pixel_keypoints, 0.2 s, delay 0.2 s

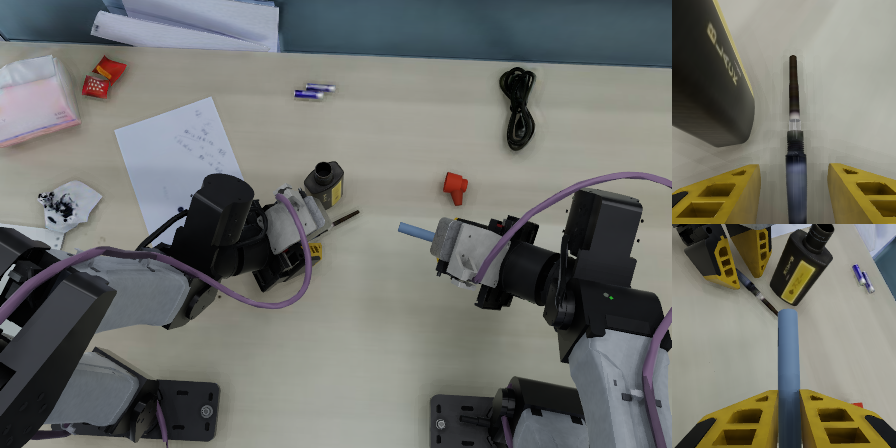R 130 21 702, -67 -27 69, 29 -95 -9, 10. L -40 16 814, 67 -14 73, 47 85 -26, 35. Camera 796, 0 -29 -96

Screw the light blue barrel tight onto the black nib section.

R732489480630454474634429469 L402541500479541501463494499
